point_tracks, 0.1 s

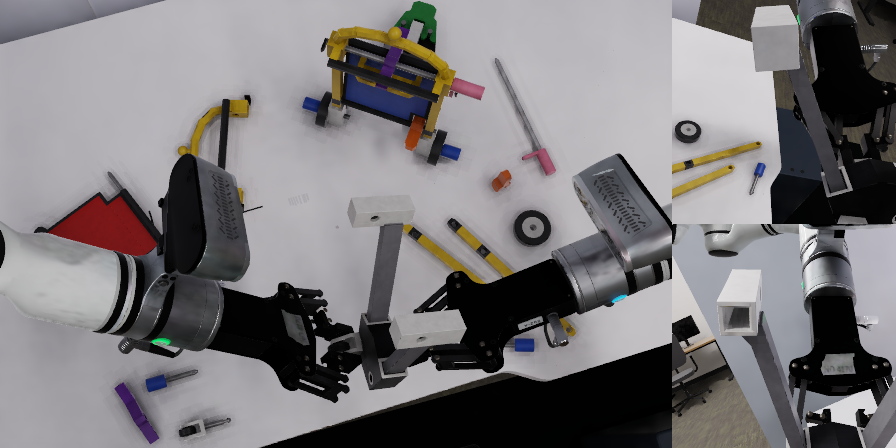R 66 103 710, -92 38 10, -24 -74 63, 14. L 2 105 715, 75 27 60, 23 75 -62, 25. Camera 978, 0 -26 -97
0: (547.1, 291.8, 0.697)
1: (419.8, 361.8, 0.699)
2: (407.9, 328.6, 0.720)
10: (220.8, 318.7, 0.643)
11: (344.5, 369.0, 0.701)
12: (332.2, 325.1, 0.729)

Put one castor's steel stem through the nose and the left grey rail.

0: (547.1, 291.8, 0.697)
1: (417.3, 354.9, 0.703)
2: (410.3, 335.3, 0.716)
10: (221.4, 318.9, 0.643)
11: (345.7, 372.4, 0.699)
12: (331.6, 322.2, 0.731)
